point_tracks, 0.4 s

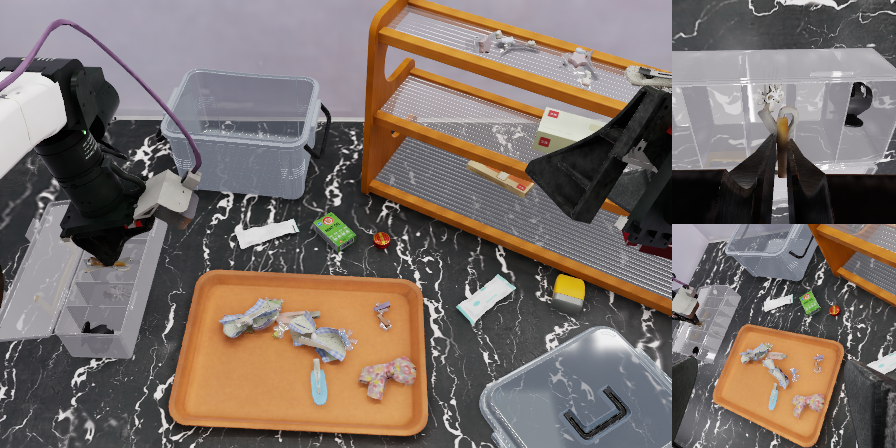R 202 -41 528, -42 -53 74, 82 12 56, 92. L -285 42 802, 23 70 67, -1 70 -72, 6. Camera 734, 0 -65 -76
0: (701.1, 257.0, 0.440)
1: (535.3, 164.0, 0.497)
2: (617.8, 185.3, 0.559)
10: (61.4, 186.8, 0.721)
11: (108.0, 264.7, 0.793)
12: (113.5, 249.8, 0.811)

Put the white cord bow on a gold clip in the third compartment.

0: (701.1, 257.2, 0.440)
1: (535.2, 164.1, 0.496)
2: (617.6, 185.3, 0.559)
10: (49.5, 180.2, 0.711)
11: (101.1, 252.9, 0.791)
12: (105.4, 240.6, 0.804)
